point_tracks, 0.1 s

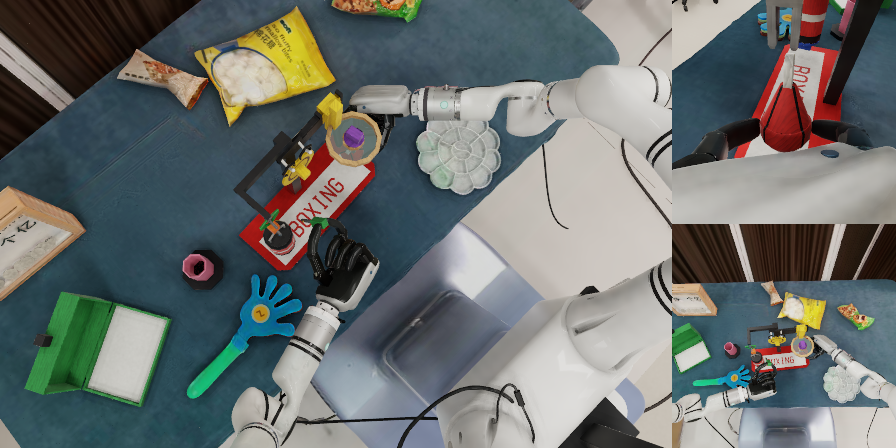R 32 -137 1019, -44 84 32, -88 -47 2, 43, tips 0 96 124, -12 134 148, -18 69 92, -34 75 80, -51 77 69. L -24 -2 885, -45 -88 -14, 65 -43 63, 13, tips -3 100 113, 16 116 144, 20 69 88, 37 74 78, 53 77 69. Camera 1052, 1 -19 -98
0: (383.0, 91.4, 0.981)
1: (368.2, 158.2, 1.019)
2: (338.3, 142.6, 1.020)
3: (0.000, 0.096, 0.124)
4: (-0.012, 0.134, 0.148)
5: (-0.018, 0.069, 0.092)
6: (-0.034, 0.075, 0.080)
7: (-0.051, 0.077, 0.069)
10: (354.3, 286.7, 0.902)
11: (328.1, 218.4, 0.896)
12: (314.5, 227.2, 0.875)
13: (-0.003, 0.100, 0.113)
14: (0.016, 0.116, 0.144)
15: (0.020, 0.069, 0.088)
16: (0.037, 0.074, 0.078)
17: (0.053, 0.077, 0.069)

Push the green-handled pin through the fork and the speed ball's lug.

0: (383.0, 91.3, 0.981)
1: (358.0, 152.8, 1.019)
2: (348.5, 147.9, 1.019)
10: (357.4, 279.0, 0.916)
11: (337.5, 210.3, 0.902)
12: (330.0, 214.4, 0.888)
